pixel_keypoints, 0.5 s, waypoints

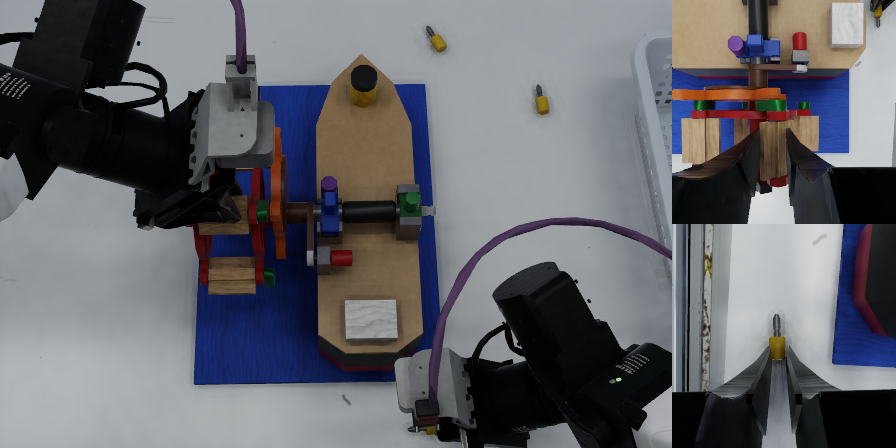R 103 193 829, -72 33 61, -9 -92 39, 12. L -89 -20 737, 75 23 61, 2 93 -37, 19. Camera 860, 1 -37 -93

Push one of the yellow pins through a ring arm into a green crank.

R713760500607814503604783497 L263411486392496488393441486
